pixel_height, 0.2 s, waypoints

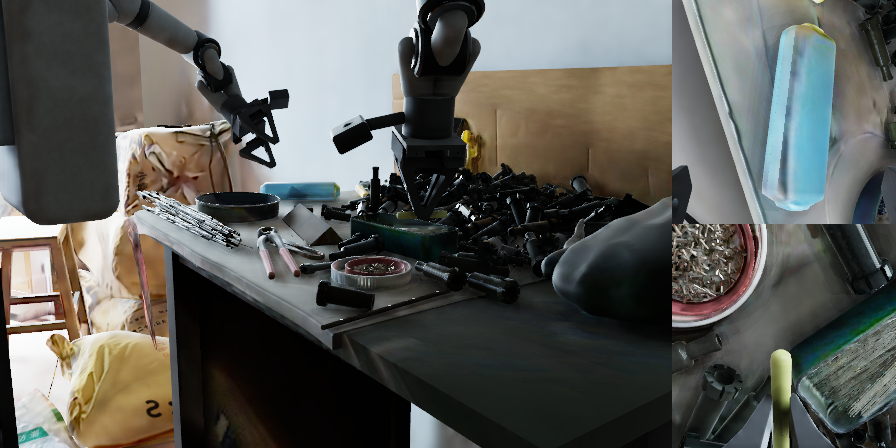R 103 139 762, -1 99 17, -8 -17 98, 7. L -127 122 1300, 64 67 -38, 15 -59 -79, 89. Camera 210, 0 20 98, 100 0 0

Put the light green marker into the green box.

R421205071500518501493 L272151088501501499500
